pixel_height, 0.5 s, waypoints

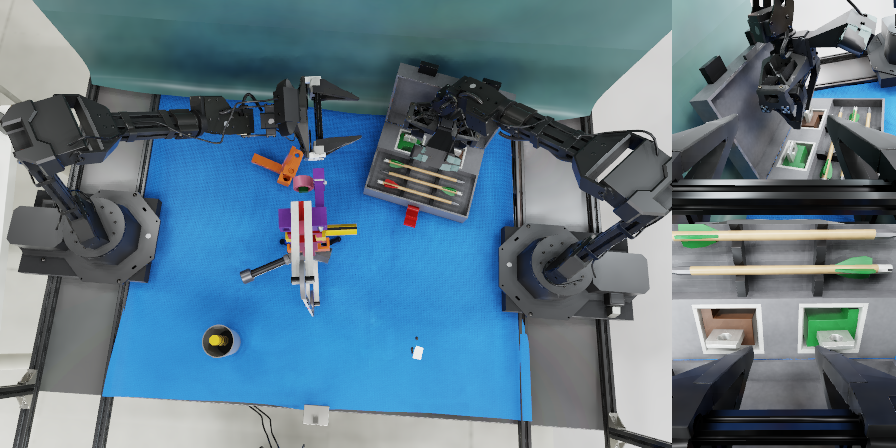R 223 948 432, -1 100 -1, -96 -1 29, 46. L 44 820 420, 99 8 8, 6 25 -97, 66. Camera 1047, 1 97 25, 100 -1 0

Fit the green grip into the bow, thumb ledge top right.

R414132091502498502499 L354118228500500500501
